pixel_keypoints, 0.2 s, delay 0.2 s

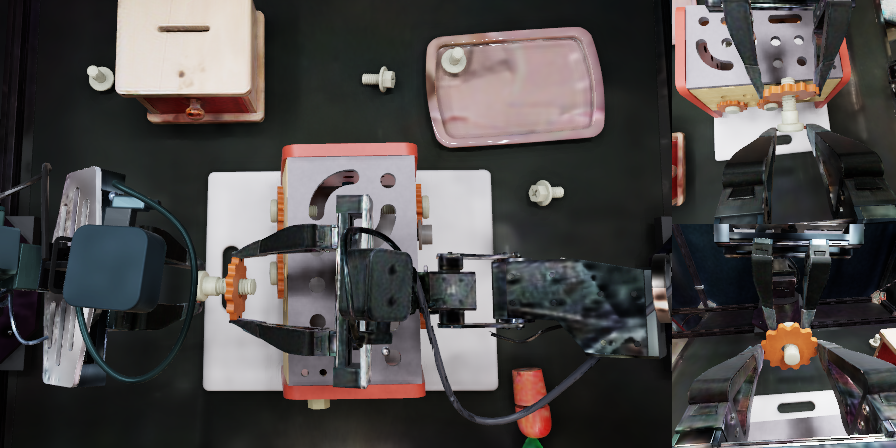R -76 54 466, -99 0 16, 2 -99 12, 49. L -123 52 469, 64 17 75, -3 98 -19, 24. Camera 698, -1 -12 -99

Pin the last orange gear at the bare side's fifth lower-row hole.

R552600500409621505410572495 L230570469368612492370575483
